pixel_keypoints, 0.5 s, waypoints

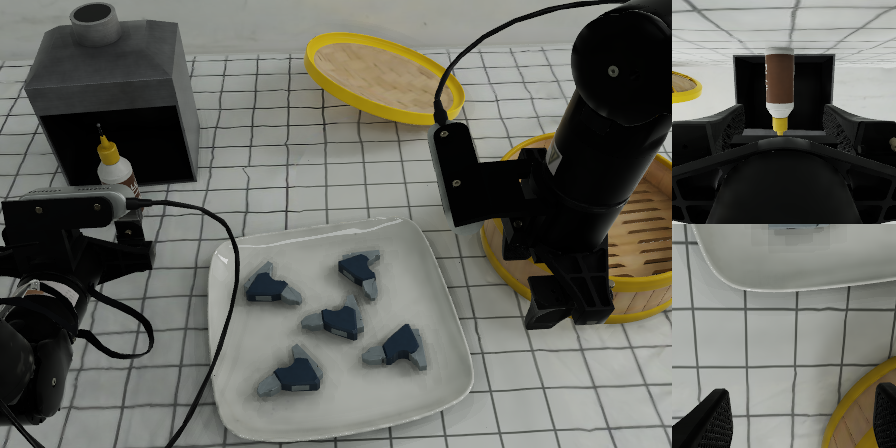R 154 47 503, -5 63 78, -9 -78 62, 59. L -241 -9 631, -3 -55 83, -100 4 -1, 73. Camera 527, -1 -68 -74

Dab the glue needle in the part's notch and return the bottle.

done
